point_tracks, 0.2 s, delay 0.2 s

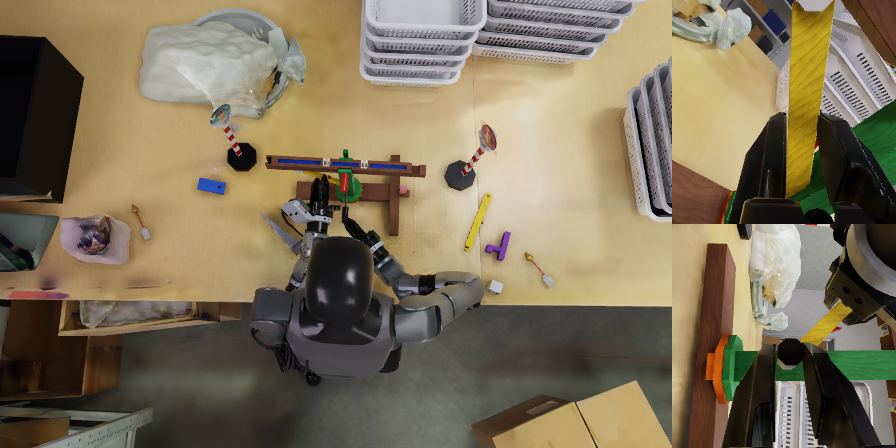R 25 -10 1276, -65 -73 20, -5 -22 -97, 14. L -35 -104 1237, 7 -97 22, 67 -11 -73, 18. Camera 1340, 0 -22 -98
0: (379.2, 256.8, 1.252)
1: (346.5, 221.7, 1.293)
2: (346.0, 218.5, 1.259)
10: (317.1, 229.4, 1.211)
11: (326.4, 178.4, 1.223)
12: (316.0, 181.2, 1.251)

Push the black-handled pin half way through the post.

0: (379.4, 254.1, 1.253)
1: (346.8, 218.4, 1.287)
2: (346.5, 216.5, 1.267)
10: (317.0, 229.4, 1.211)
11: (323.8, 179.0, 1.230)
12: (318.3, 180.5, 1.244)
